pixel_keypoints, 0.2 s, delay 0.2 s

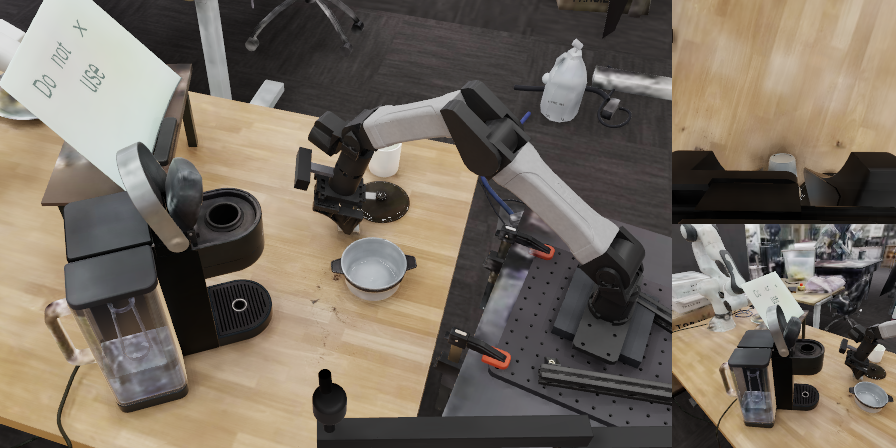R 27 -10 1398, -30 64 71, 1 -74 67, 58. Camera 1050, 0 -67 -74

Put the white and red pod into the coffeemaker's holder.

R533436501513514502513476499
